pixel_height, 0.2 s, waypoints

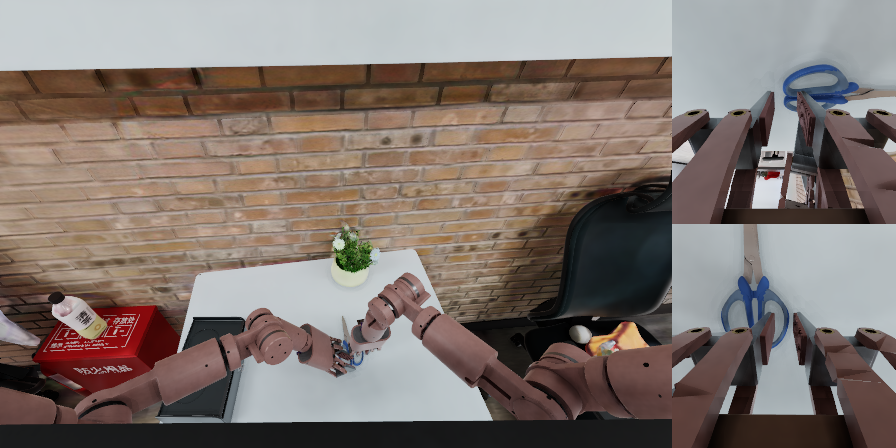R 72 813 341, -3 98 19, 98 0 18, 19. L 34 811 308, 56 82 8, -15 1 99, 23. Base. Camera 839, 0 69 72, 100 0 0

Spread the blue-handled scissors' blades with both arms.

R362351024500500500499 L349363026500500500499 B500500500
